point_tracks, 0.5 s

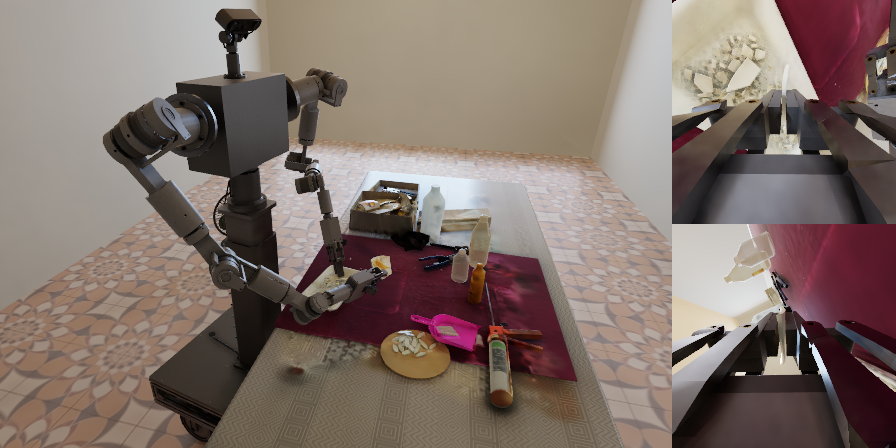R 161 179 1502, 61 -14 78, -42 78 47, 7. L 13 180 1575, 20 98 -4, 38 -11 -92, 4. Base. Camera 910, 0 -90 -44
0: (362.7, 283.4, 1.408)
1: (383.5, 272.1, 1.496)
2: (379.9, 277.6, 1.508)
10: (332.9, 240.8, 1.580)
11: (340.7, 272.7, 1.564)
12: (338.2, 272.7, 1.586)
base: (0.000, 0.000, 0.000)

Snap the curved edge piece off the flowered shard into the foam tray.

0: (362.7, 283.4, 1.408)
1: (383.1, 272.9, 1.497)
2: (380.4, 277.0, 1.507)
10: (331.1, 244.1, 1.572)
11: (337.8, 276.3, 1.562)
12: (336.0, 276.0, 1.581)
base: (0.000, 0.000, -0.001)
